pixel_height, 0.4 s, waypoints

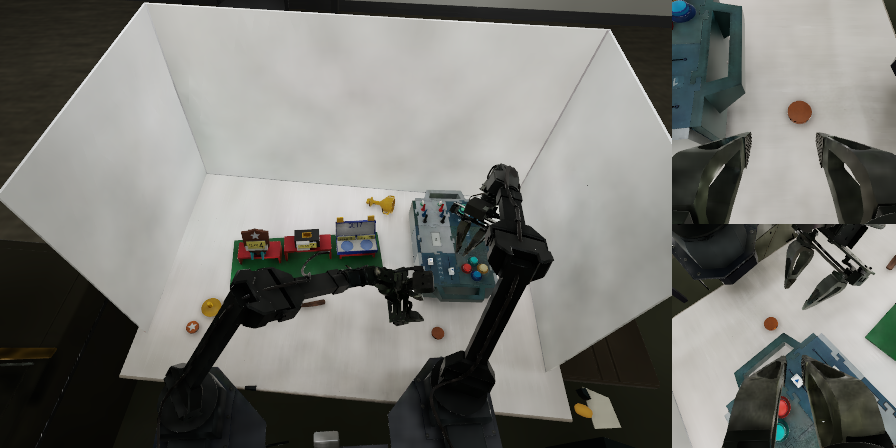R 334 838 504, -39 72 -57, -75 11 65, 13. L 231 956 391, 67 74 -9, -12 -2 -99, 54. Camera 1059, 0 82 57, 100 -1 0

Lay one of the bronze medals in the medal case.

R463252219498500501499 L426324064501494504499
